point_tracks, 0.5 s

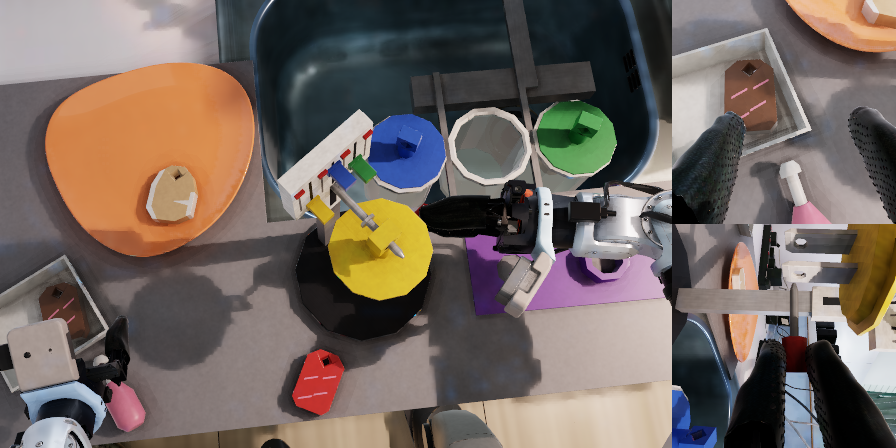R 92 -9 684, -99 -6 11, -9 -27 -96, 13. L -253 116 722, -14 -53 84, 98 -21 3, 61. Camera 803, 0 -26 -97
0: (561.2, 221.3, 0.671)
1: (431.3, 219.0, 0.700)
2: (432.7, 209.1, 0.668)
10: (62.8, 430.3, 0.621)
11: (124.6, 330.4, 0.723)
12: (44.9, 347.4, 0.721)

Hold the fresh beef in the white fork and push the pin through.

0: (561.2, 221.1, 0.671)
1: (431.5, 217.6, 0.695)
2: (432.5, 210.7, 0.673)
10: (121.1, 451.2, 0.628)
11: (187.3, 343.7, 0.719)
12: (106.1, 348.4, 0.721)
